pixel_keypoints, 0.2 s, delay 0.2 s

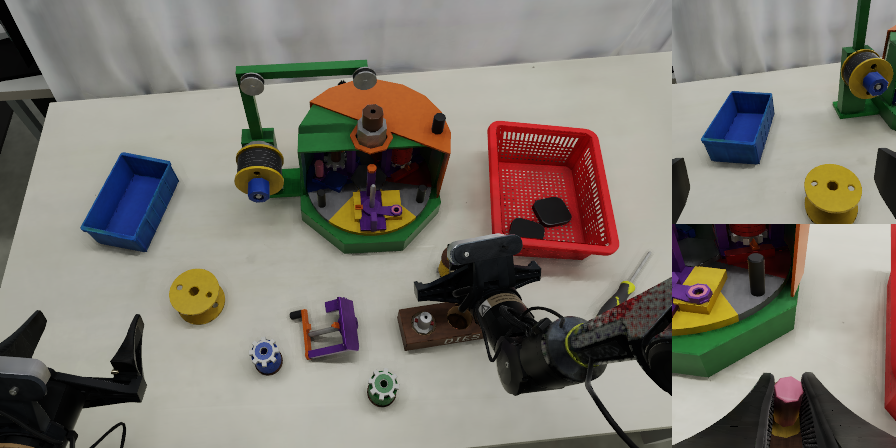R 176 41 719, -13 -48 87, 99 -15 7, 13. L -269 111 541, 4 -69 72, 100 4 -1, 99. Camera 716, -2 -51 -86

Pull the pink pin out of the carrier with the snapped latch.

R656621501607546500637539501 L200819500307656500197650500
